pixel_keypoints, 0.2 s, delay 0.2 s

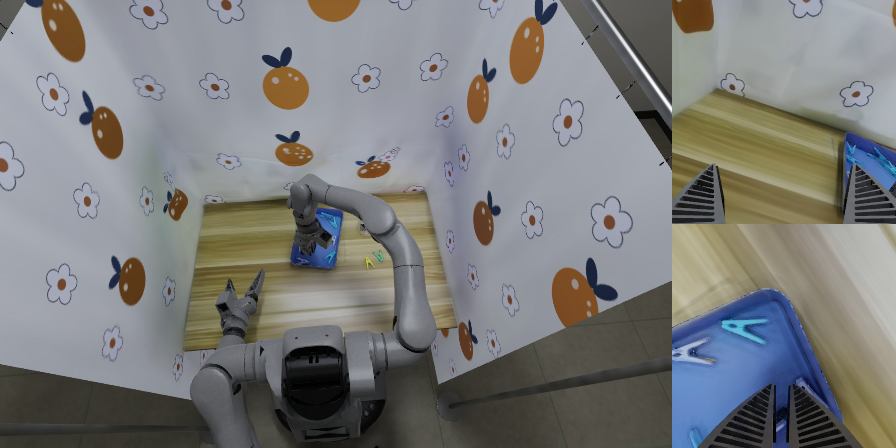R -99 110 1447, 1 51 86, -53 73 -43, 11. L -318 187 1308, -4 -61 79, 93 -31 -19, 119. Camera 1385, -1 -48 -88

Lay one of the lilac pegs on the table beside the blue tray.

R463521505467537506463550501
